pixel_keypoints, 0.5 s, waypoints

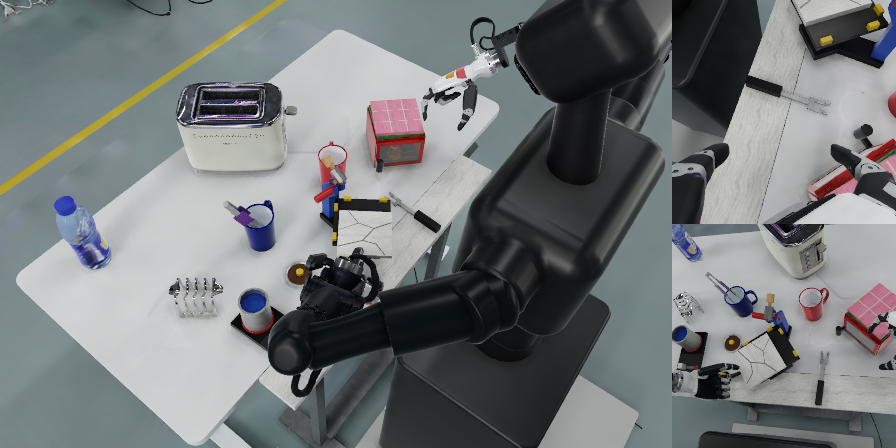R 246 -240 1336, -25 93 27, -92 -31 23, 74, tips -15 84 204, -18 180 213, -23 117 143, -43 121 142, -62 127 142. L 54 78 1236, 22 -71 67, -2 68 73, 32, tips 1 119 183, 6 177 185, 14 135 130, 34 139 128, 53 146 128. Camera 1135, 0 -59 -81

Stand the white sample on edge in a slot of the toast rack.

R620270500623354501586340499t500500500i500500500 L522617503526562505527536501t500501500i500499500l500500500
